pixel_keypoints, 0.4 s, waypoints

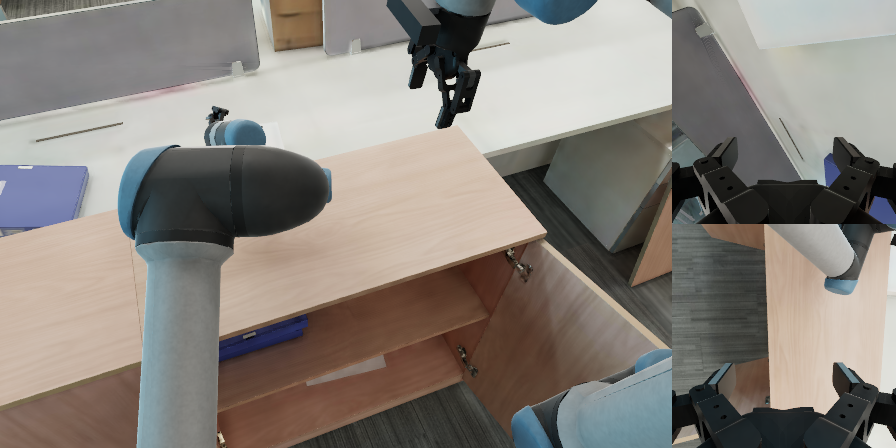R 137 -178 714, -11 61 79, -34 -77 55, 85. L -318 -212 1195, -50 -16 85, -20 98 6, 85. Camera 1263, 0 -65 -76

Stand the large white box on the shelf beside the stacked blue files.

R617208500609357498576287502 L369370568376417568377359582
